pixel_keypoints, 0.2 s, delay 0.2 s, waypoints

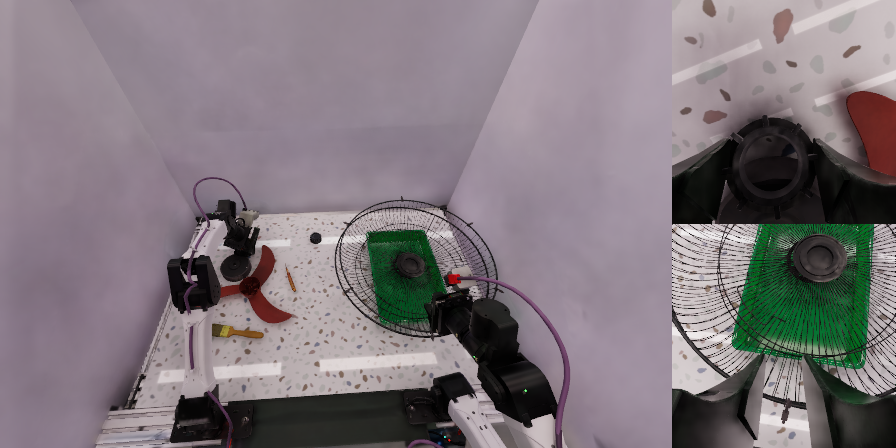R 246 202 652, -19 -36 91, 98 -16 14, 33. L -364 100 1043, 12 31 94, 96 22 -19, 68. Camera 879, 0 -66 -75

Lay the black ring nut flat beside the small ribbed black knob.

R628675500586623499608615501 L396520453423527459413520458
